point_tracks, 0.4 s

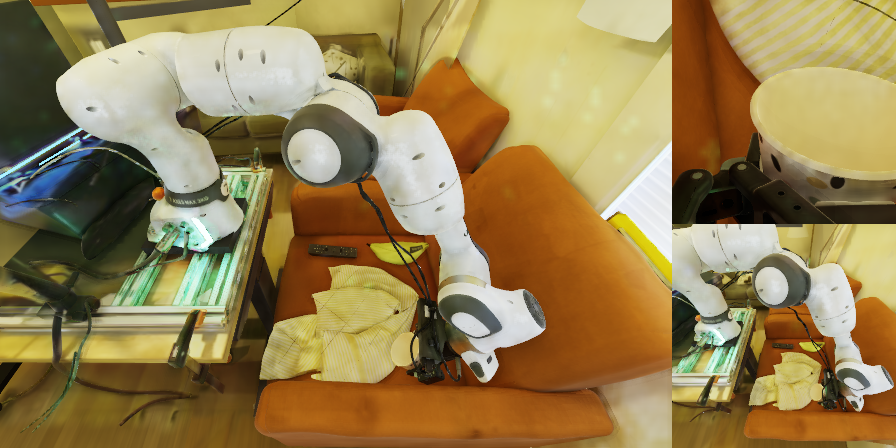R 191 347 718, -48 57 66, 16 -69 71, 79. Camera 826, -3 -68 -73
0: (443.1, 343.6, 0.639)
1: (409.6, 377.2, 0.683)
2: (408.6, 338.0, 0.753)

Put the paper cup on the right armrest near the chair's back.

0: (446.7, 329.3, 0.628)
1: (419.2, 373.0, 0.655)
2: (403.3, 332.5, 0.724)
